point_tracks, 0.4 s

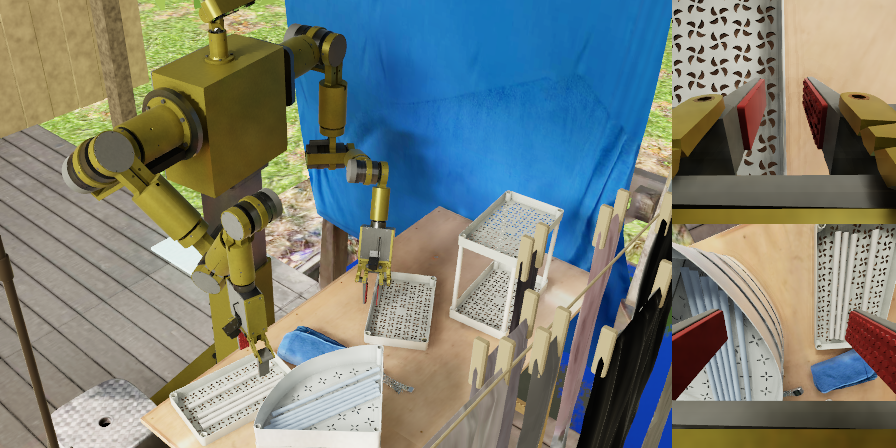R -171 286 1613, 4 83 56, -51 -47 72, 83. L 98 204 2116, -8 98 17, -98 -10 16, 29. Camera 1401, 0 -83 -56
0: (248.4, 317.4, 1.546)
1: (265.2, 376.0, 1.576)
2: (243.6, 346.6, 1.650)
10: (375.5, 255.9, 2.096)
11: (363.0, 297.6, 2.120)
12: (380.5, 299.7, 2.113)

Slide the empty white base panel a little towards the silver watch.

0: (248.6, 317.2, 1.546)
1: (258.5, 378.0, 1.572)
2: (251.1, 344.2, 1.656)
10: (375.7, 257.3, 2.099)
11: (363.9, 299.0, 2.123)
12: (380.0, 301.0, 2.116)
